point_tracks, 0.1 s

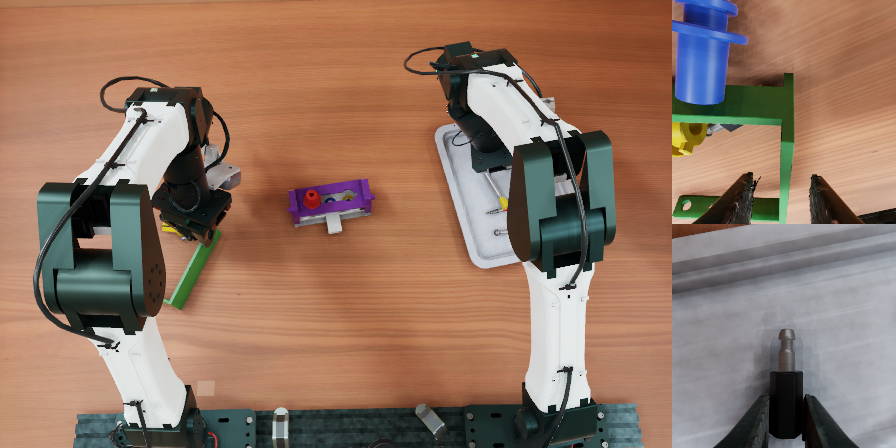R 285 -107 952, 53 33 78, -3 93 -37, 14. L -211 19 884, -2 65 76, 91 33 -25, 25. Camera 892, -2 -33 -95
0: (483.4, 126.5, 0.858)
1: (506.2, 150.9, 0.958)
2: (507.9, 168.9, 0.946)
10: (186.6, 181.7, 0.793)
11: (212.5, 241.2, 0.879)
12: (188.0, 231.6, 0.890)

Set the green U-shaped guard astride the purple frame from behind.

0: (489.6, 112.5, 0.821)
1: (505.9, 142.9, 0.925)
2: (509.2, 153.3, 0.916)
10: (186.9, 191.0, 0.801)
11: (213.4, 248.5, 0.887)
12: (188.9, 238.8, 0.899)
